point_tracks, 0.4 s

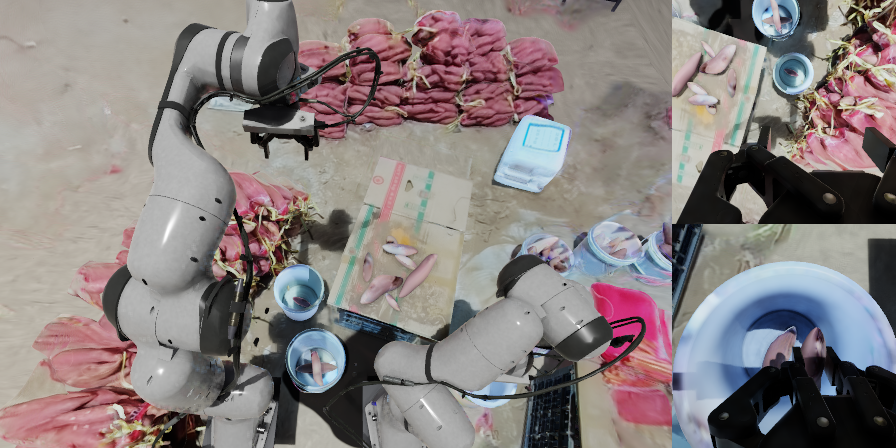R 504 537 1248, -6 78 62, -100 -9 2, 27. L -115 -157 842, -2 60 80, -100 -5 1, 89. Camera 1547, 2 -54 -84
0: (491.2, 358.6, 1.174)
1: (486.8, 377.9, 1.248)
2: (473.2, 376.7, 1.249)
10: (282.5, 114.4, 0.746)
11: (264.4, 156.5, 0.842)
12: (310.4, 158.6, 0.842)

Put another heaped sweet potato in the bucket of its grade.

0: (485.9, 362.5, 1.228)
1: (478.9, 380.9, 1.301)
2: (473.3, 380.5, 1.302)
10: (282.6, 114.4, 0.746)
11: (264.4, 156.5, 0.842)
12: (310.4, 158.6, 0.842)
